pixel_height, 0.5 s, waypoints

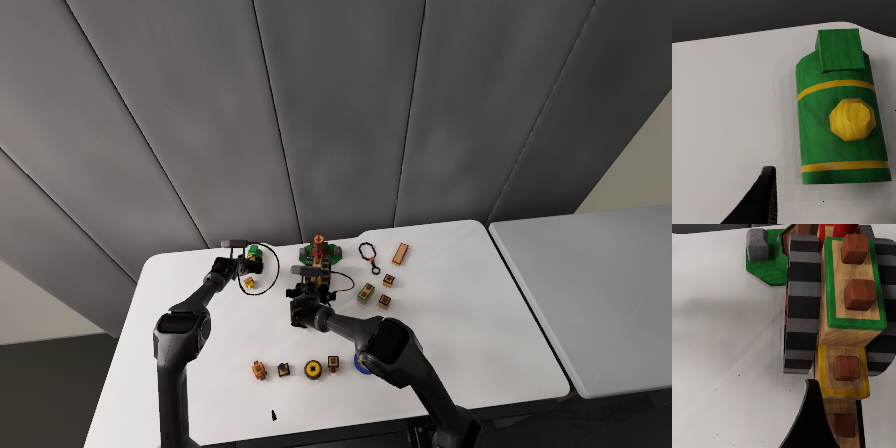R -91 891 504, 6 71 71, 100 1 -9, 45. L -335 946 629, -2 80 60, 100 1 2, 77. Camera 1007, -2 76 65, 100 3 0

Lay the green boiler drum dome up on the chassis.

R315287116500500500501 L249265059501501500501
